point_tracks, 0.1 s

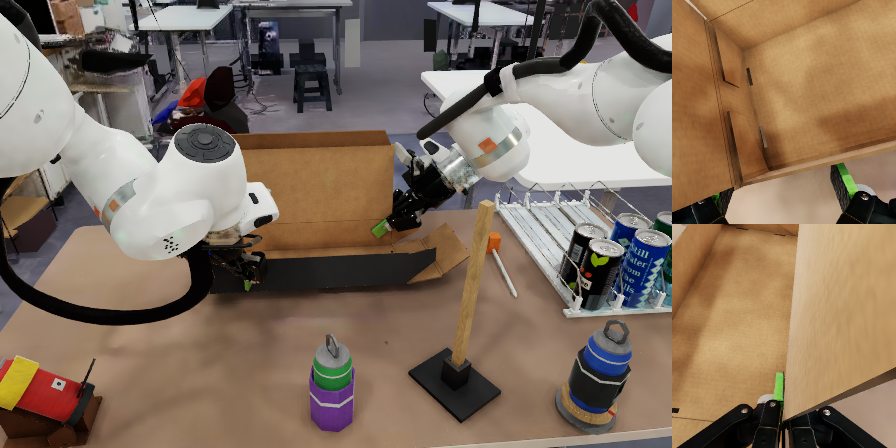R 89 11 991, -77 60 20, -15 -48 86, 5. L -197 94 834, -14 55 82, 95 30 -5, 84. Camera 564, 0 -86 -52
0: (425.3, 193.8, 0.967)
1: (380.2, 232.2, 0.980)
2: (377.4, 226.3, 1.002)
10: (219.2, 241.7, 0.736)
11: (251.8, 286.5, 0.832)
12: (195.8, 268.4, 0.837)

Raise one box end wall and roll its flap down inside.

0: (425.3, 193.8, 0.967)
1: (379.9, 231.6, 0.982)
2: (377.7, 226.9, 0.999)
10: (218.2, 242.6, 0.735)
11: (250.7, 287.5, 0.832)
12: (194.7, 269.2, 0.836)
